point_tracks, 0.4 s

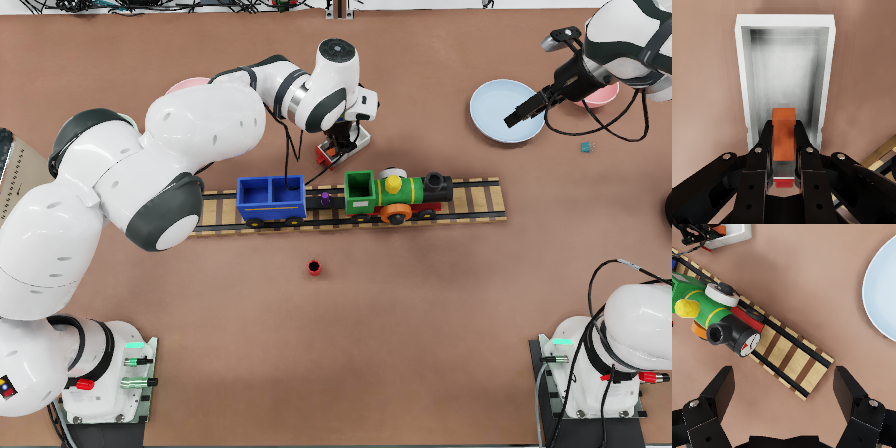R 381 -220 931, -44 34 83, 76 -35 55, 83. L 2 -197 1160, 0 37 93, 62 73 -29, 20. Camera 1035, -1 -36 -93
0: (569.4, 84.2, 0.831)
1: (505.2, 124.2, 0.902)
2: (531.7, 113.2, 0.959)
10: (336.8, 121.2, 1.049)
11: (341.4, 153.5, 1.154)
12: (332.0, 143.1, 1.166)

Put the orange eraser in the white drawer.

10: (335.2, 121.3, 1.043)
11: (337.2, 151.5, 1.151)
12: (332.5, 146.2, 1.157)
